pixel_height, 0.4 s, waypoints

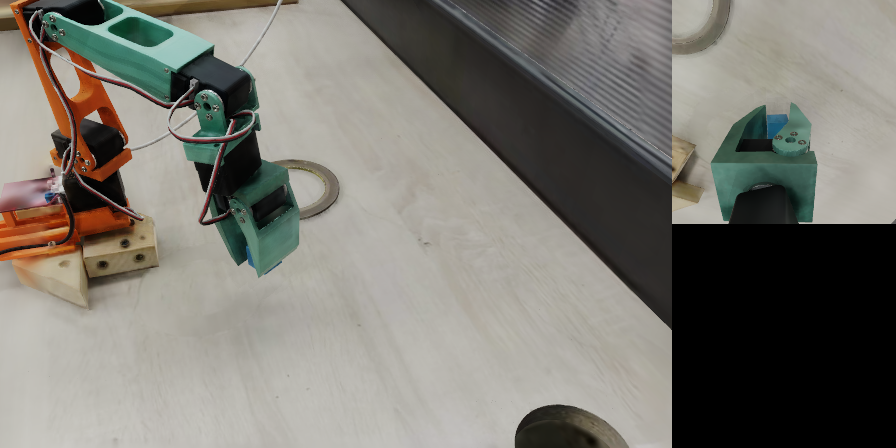R -52 317 355, 10 99 -5, 75 -11 -65, 19. Camera 367, 0 63 77, 100 0 0

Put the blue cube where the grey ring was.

R259324034500535500481
